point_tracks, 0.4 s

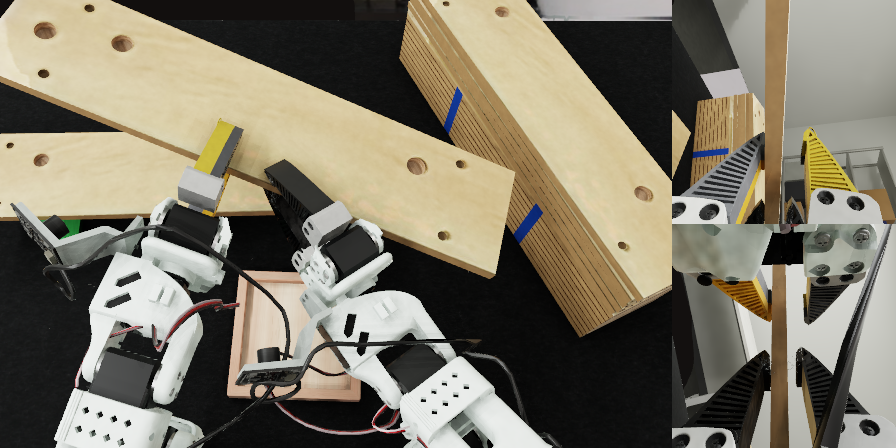R -35 -33 406, -57 -80 18, 25 -38 -89, 8. L -72 -50 403, 27 -86 44, 25 -38 -89, 17. Camera 573, 3 -43 -90
0: (388.2, 322.0, 0.384)
1: (280.6, 184.3, 0.418)
2: (287.8, 165.4, 0.393)
10: (157.0, 313.6, 0.350)
11: (231.4, 135.2, 0.386)
12: (226.6, 162.3, 0.419)

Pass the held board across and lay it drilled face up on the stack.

0: (391.5, 319.7, 0.380)
1: (283.9, 179.0, 0.412)
2: (289.0, 165.1, 0.394)
10: (148.8, 342.0, 0.355)
11: (220.3, 156.9, 0.384)
12: (215.6, 188.5, 0.427)
